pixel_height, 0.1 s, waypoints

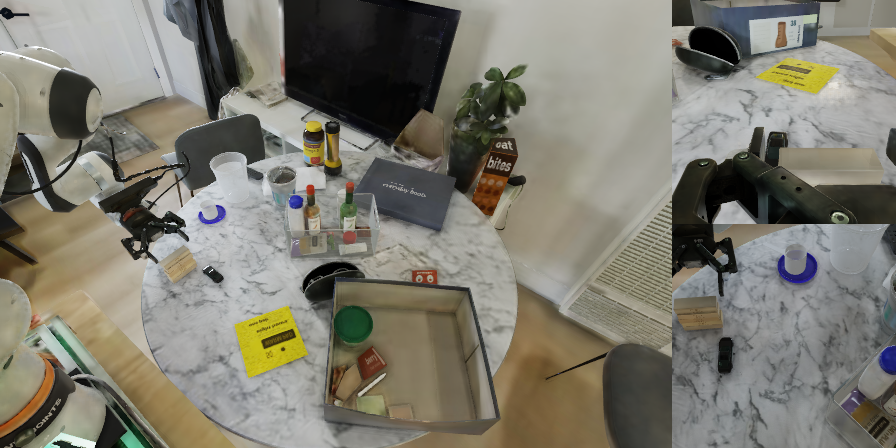R -410 645 552, 79 21 -57, -58 1 -81, 88. Camera 736, 1 70 71, 100 -1 0

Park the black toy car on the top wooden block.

R177247109521500529499
